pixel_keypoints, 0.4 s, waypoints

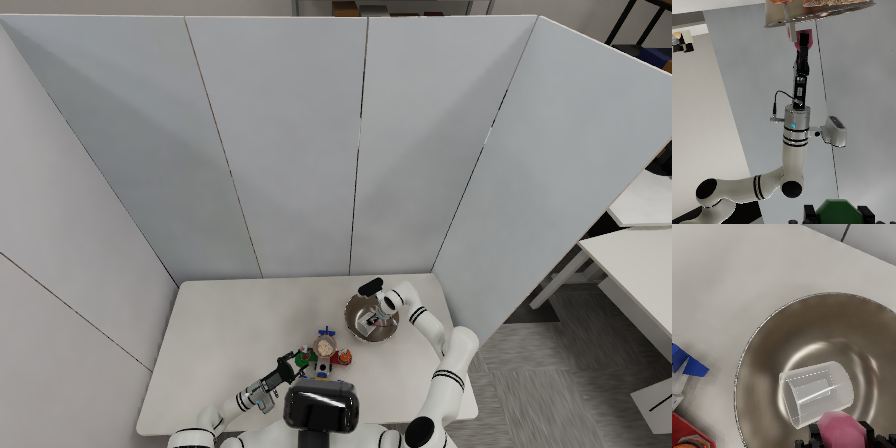R 149 366 1232, -11 48 87, 85 -41 33, 36. L -110 427 1007, 82 -56 6, -54 -75 38, 39. Camera 1295, 1 -66 -75

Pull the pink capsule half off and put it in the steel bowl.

R549645537541661535549652529 L433738500461695497469713503
